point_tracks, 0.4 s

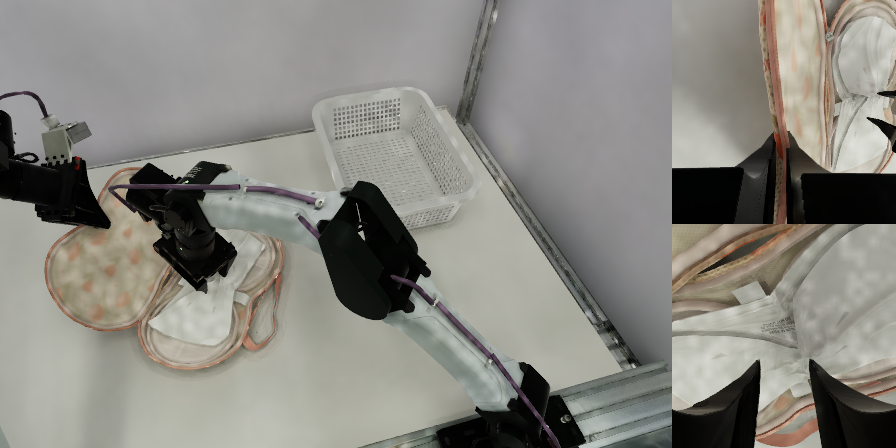R -216 94 801, -26 42 87, 63 -61 48, 40. L -394 -8 783, 47 14 87, 88 -3 -47, 5. Camera 724, 0 -64 -77
0: (212.2, 252.9, 0.697)
1: (197.1, 290.5, 0.787)
2: (223.4, 267.2, 0.815)
10: (26.9, 207.2, 0.679)
11: (106.6, 219.2, 0.778)
12: (97.3, 219.7, 0.789)

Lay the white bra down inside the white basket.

0: (213.6, 259.2, 0.717)
1: (197.4, 295.4, 0.806)
2: (223.4, 272.5, 0.836)
10: (26.4, 206.8, 0.677)
11: (105.7, 219.3, 0.776)
12: (98.1, 220.0, 0.786)
